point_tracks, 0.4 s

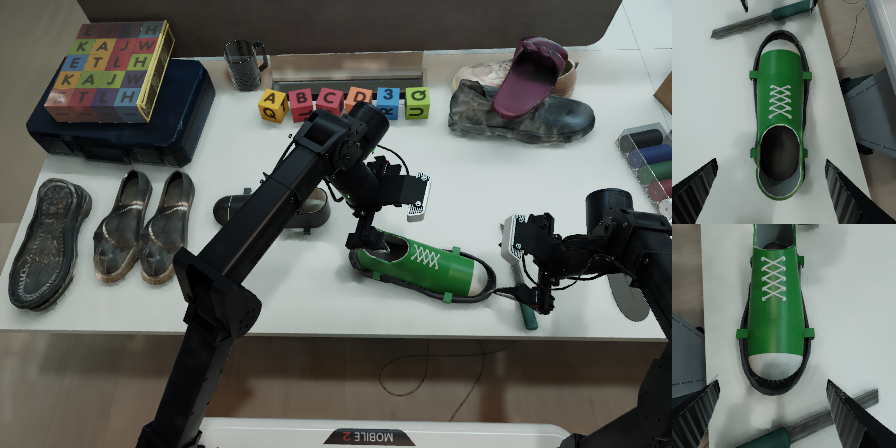R 285 75 812, -64 20 74, 27 -85 46, 86. L 92 2 800, 52 53 67, -27 85 -46, 87. Camera 853, -6 -47 -88
0: (574.2, 257.9, 0.723)
1: (499.6, 296.5, 0.788)
2: (506.4, 241.2, 0.837)
10: (355.5, 183.6, 0.720)
11: (383.2, 253.2, 0.776)
12: (397.2, 199.0, 0.825)

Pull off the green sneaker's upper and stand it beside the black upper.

0: (563.5, 272.3, 0.766)
1: (494.5, 309.2, 0.831)
2: (500.4, 254.7, 0.880)
10: (357.4, 189.3, 0.730)
11: (384.4, 257.8, 0.786)
12: (398.2, 203.9, 0.836)
